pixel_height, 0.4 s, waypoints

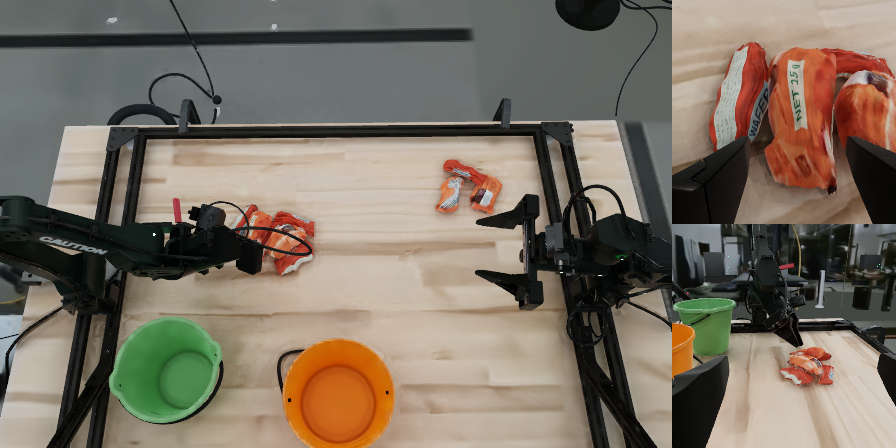R 234 835 314, -100 -1 9, 9 -3 100, 80. L -180 990 388, 44 74 51, 89 -28 -36, 50. Camera 1040, 0 92 39, 100 0 0

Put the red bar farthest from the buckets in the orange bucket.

R482248205 L243241041500500500499
